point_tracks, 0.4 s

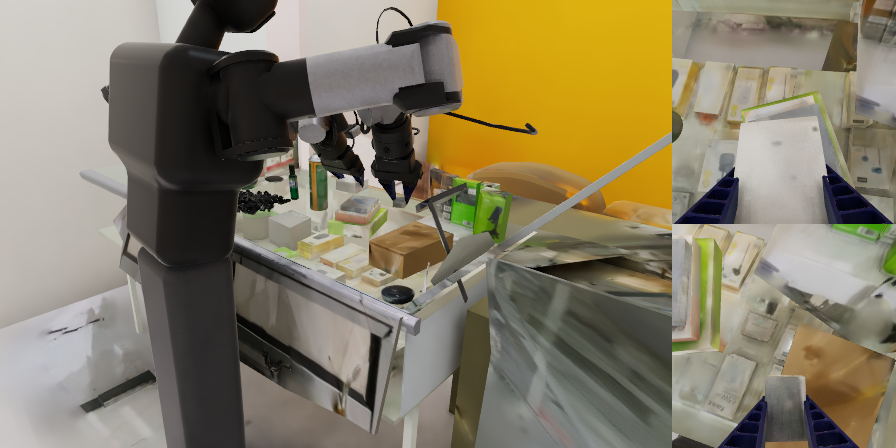R 162 -62 1196, 20 64 74, 92 14 -37, 28. L 49 -119 1371, 41 47 78, 80 23 -55, 57. Camera 523, 0 -93 -36
0: (395.7, 163.9, 1.108)
1: (391.6, 198.1, 1.205)
2: (410.4, 200.5, 1.187)
10: (336.3, 158.0, 1.277)
11: (364.5, 184.8, 1.350)
12: (342.5, 179.9, 1.392)

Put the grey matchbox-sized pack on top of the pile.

0: (395.8, 163.9, 1.108)
1: (397.1, 198.8, 1.200)
2: (404.8, 199.8, 1.193)
10: (345.5, 164.2, 1.277)
11: (364.4, 187.8, 1.369)
12: (353.3, 186.0, 1.384)
